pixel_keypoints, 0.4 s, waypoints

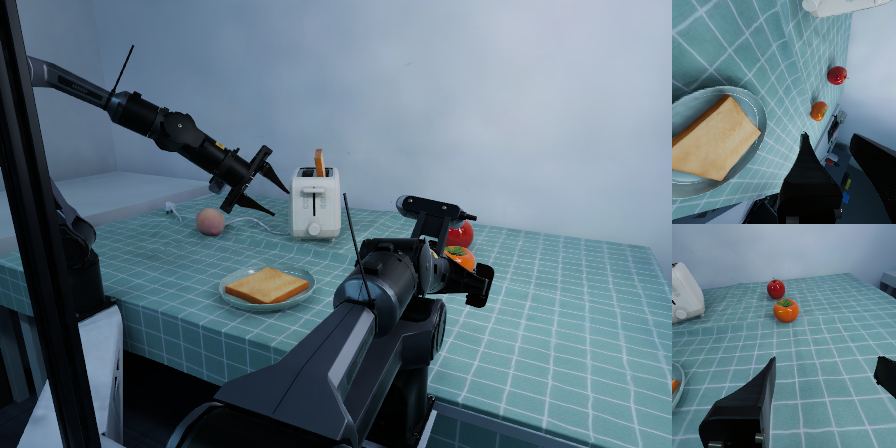R 154 71 640, 43 15 89, 86 23 -46, 100. L -116 -47 854, 75 53 39, 56 -83 6, 44. Camera 371, 0 -96 -29

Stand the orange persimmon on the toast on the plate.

R583566500 L425359554475404572448433591
